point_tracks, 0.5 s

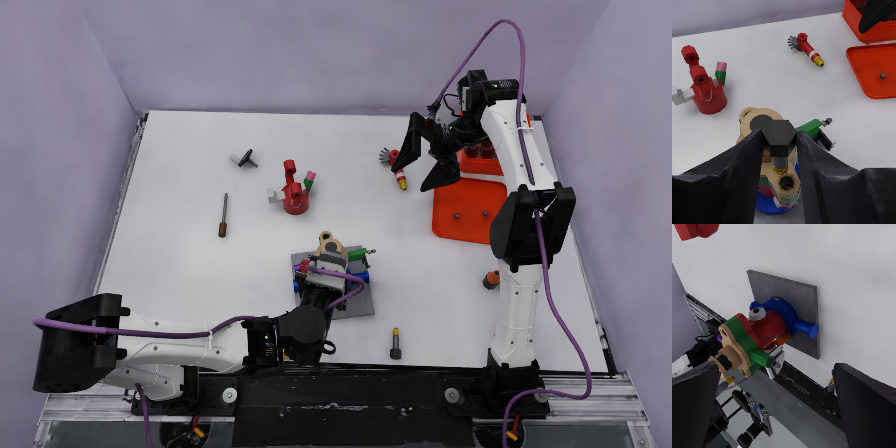R 158 -103 956, -66 35 67, 75 39 54, 81. L -2 65 822, 26 -82 51, 96 23 -13, 23. Camera 965, 0 -51 -86
0: (459.2, 149.0, 0.876)
1: (394.8, 164.0, 0.929)
2: (426.5, 185.6, 0.983)
10: (315.6, 321.5, 0.761)
11: (346.3, 262.8, 0.819)
12: (323.1, 257.0, 0.825)

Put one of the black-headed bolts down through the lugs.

0: (459.2, 149.1, 0.876)
1: (394.7, 164.0, 0.929)
2: (426.7, 185.9, 0.984)
10: (316.7, 326.8, 0.773)
11: (341.0, 266.6, 0.832)
12: (330.5, 264.0, 0.835)
